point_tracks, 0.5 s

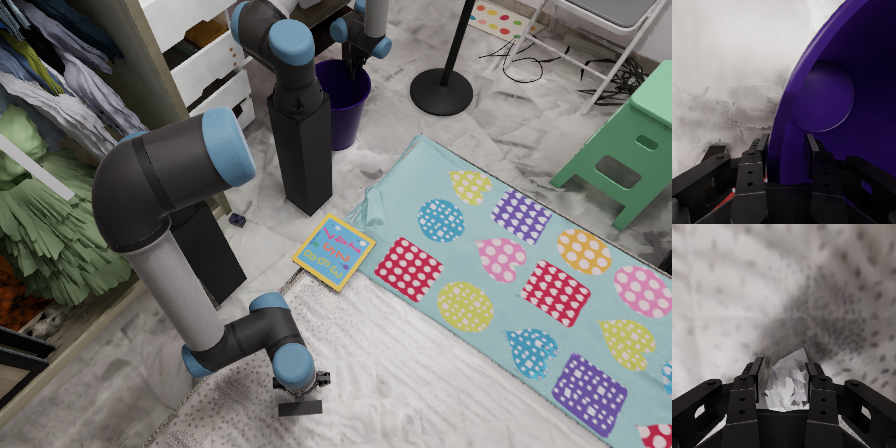R -78 395 1055, 1 46 89, -100 8 -3, 32. L 80 -626 1789, -9 56 83, -65 60 -47, 30. Camera 1578, -1 -46 -89
0: (300.1, 377.8, 0.949)
1: (314.7, 384.0, 1.056)
2: (293.4, 385.9, 1.054)
10: (358.9, 47.5, 1.689)
11: (351.4, 76.0, 1.777)
12: (359.0, 70.8, 1.800)

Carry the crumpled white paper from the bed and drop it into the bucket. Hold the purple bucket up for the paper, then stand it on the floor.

0: (299.1, 375.6, 0.929)
1: (307.4, 382.8, 1.036)
2: (299.0, 383.5, 1.035)
10: (360.8, 46.1, 1.677)
11: (355.4, 73.2, 1.772)
12: (358.5, 71.1, 1.781)
